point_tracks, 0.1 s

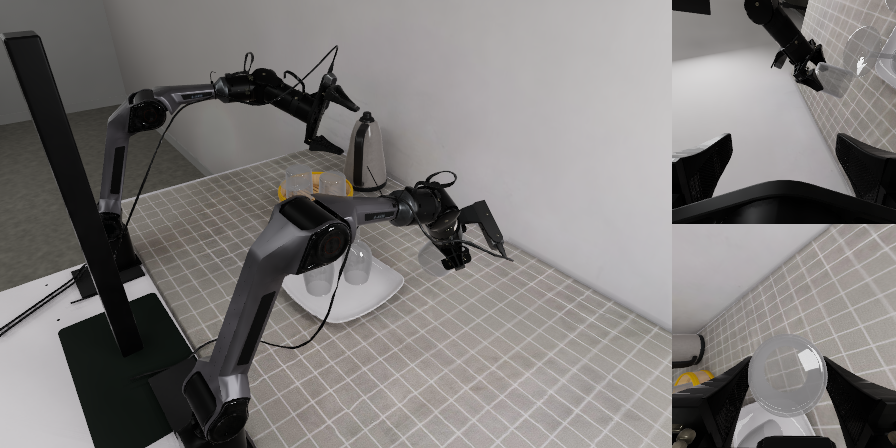R 241 46 938, 33 34 88, 27 86 -43, 76. L 20 -207 974, 84 50 -20, -30 75 58, 100. Camera 684, 1 -84 -54
0: (443.4, 226.5, 0.832)
1: (441.5, 226.0, 0.959)
2: (459.1, 266.1, 0.917)
10: (299.8, 105.3, 0.999)
11: (336.7, 152.7, 1.009)
12: (354.0, 104.7, 0.939)

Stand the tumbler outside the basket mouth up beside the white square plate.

0: (434.5, 213.3, 0.820)
1: (435.0, 206.8, 0.943)
2: (443.7, 248.0, 0.919)
10: (299.7, 105.3, 0.999)
11: (336.6, 152.6, 1.009)
12: (353.9, 104.6, 0.939)
